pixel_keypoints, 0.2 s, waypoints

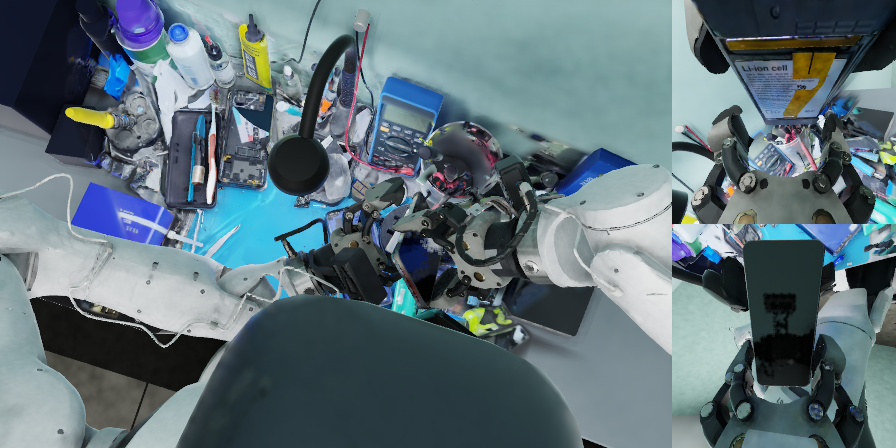R 90 37 694, -66 10 74, 47 83 31, 83. L 107 -5 761, 88 -47 -11, 48 82 31, 99. Camera 1004, 0 -18 -98

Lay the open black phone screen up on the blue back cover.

R671536497566510504592584490 L501561501605555503563432501
